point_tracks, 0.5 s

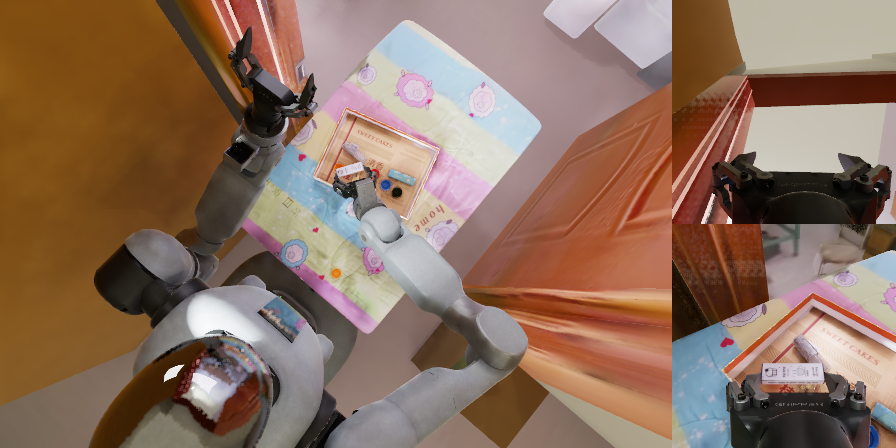R 39 -152 1288, -20 -55 81, 96 -29 4, 78. L -75 -232 609, 25 -28 -93, 80 60 4, 102. Camera 1329, 1 -10 -99
0: (360.3, 191.5, 1.191)
1: (333.3, 175.4, 1.286)
2: (366.4, 165.6, 1.290)
10: (269.4, 98.8, 0.720)
11: (316.5, 78.8, 0.611)
12: (243.2, 23.2, 0.606)

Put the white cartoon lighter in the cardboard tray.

0: (385.1, 180.1, 1.196)
1: (365.5, 161.4, 1.293)
2: (385.2, 157.4, 1.294)
10: (269.3, 98.8, 0.720)
11: (316.5, 78.9, 0.611)
12: (243.2, 23.2, 0.606)
